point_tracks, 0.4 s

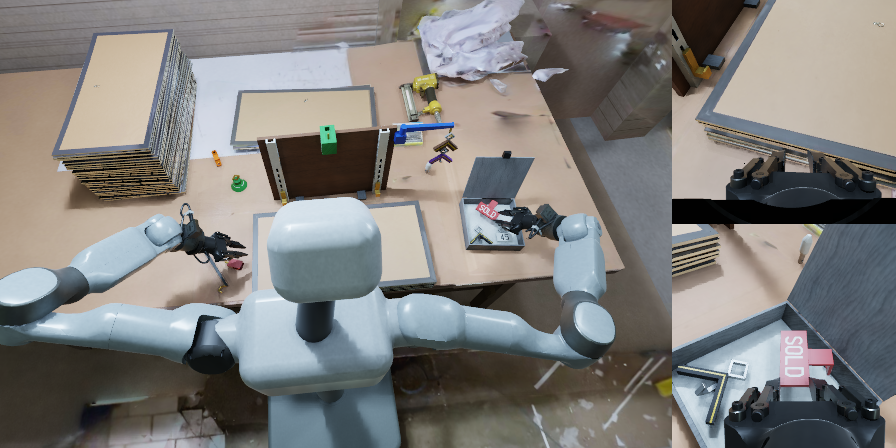R 556 -24 1331, -37 -13 92, 61 -78 13, 34. L -296 87 1239, 59 19 78, 34 82 -45, 27. Camera 1215, -1 -47 -88
0: (525.3, 221.4, 1.220)
1: (492.5, 223.0, 1.327)
2: (501.2, 211.0, 1.334)
10: (212.6, 245.8, 1.145)
11: (245.7, 257.3, 1.229)
12: (242.3, 244.8, 1.250)

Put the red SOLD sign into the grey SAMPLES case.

0: (524.1, 222.8, 1.228)
1: (494.3, 220.6, 1.337)
2: (497.5, 216.1, 1.340)
10: (212.6, 245.7, 1.145)
11: (245.7, 257.3, 1.229)
12: (242.3, 244.8, 1.250)
